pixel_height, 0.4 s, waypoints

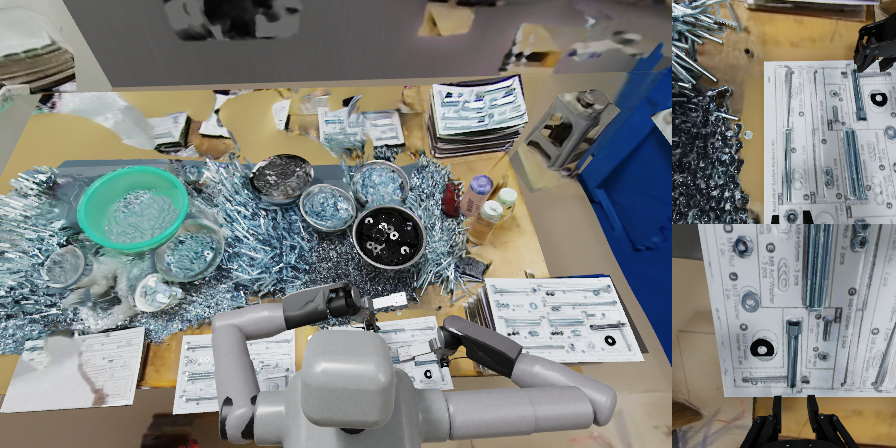R 348 1287 299, 10 99 1, -12 0 99, 24. L 150 1261 399, 42 91 4, 12 -1 -99, 22. Camera 1363, 1 85 53, 100 -1 0

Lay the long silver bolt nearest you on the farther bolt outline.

done
